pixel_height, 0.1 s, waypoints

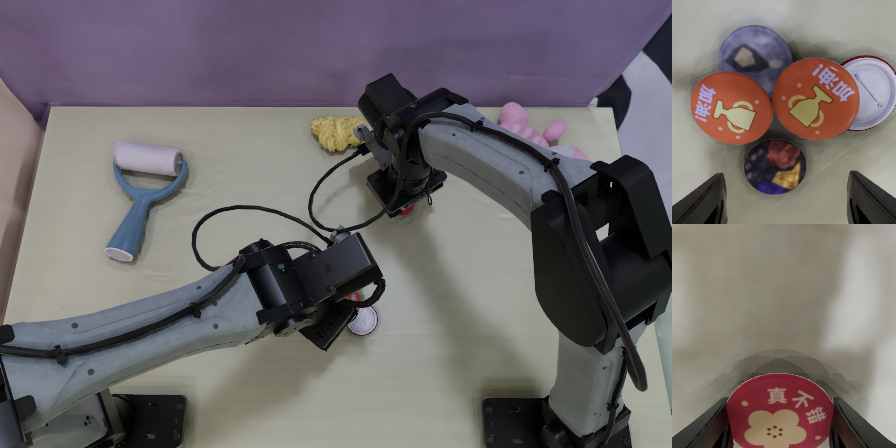R 95 721 273, -1 100 0, 84 1 54, 49. L -32 683 93, 13 99 7, 76 -6 -65, 60. Camera 744, -1 95 30, 100 1 0

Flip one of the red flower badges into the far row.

R399200018498500499495 L319308060499499499501
